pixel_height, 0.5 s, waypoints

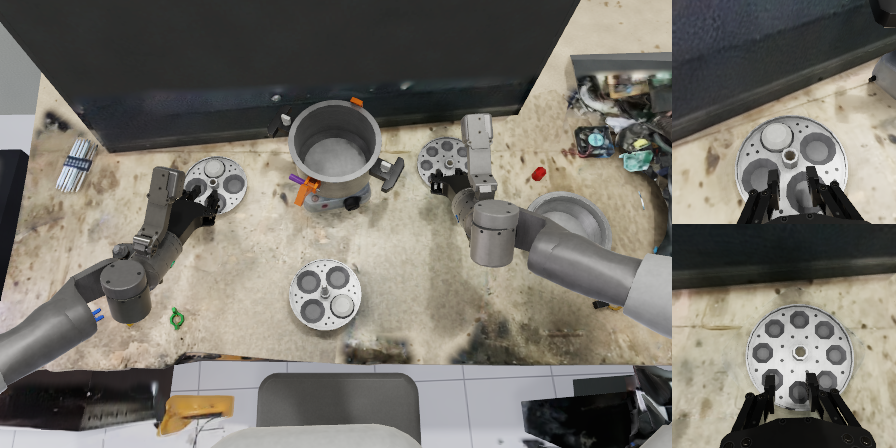R 206 800 388, -3 72 70, 100 -2 6, 29. L -243 807 353, 24 50 83, 96 0 -28, 27. Camera 849, 0 94 34, 100 0 0

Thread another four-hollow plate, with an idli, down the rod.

R454169048502507502499 L205194042500500500499
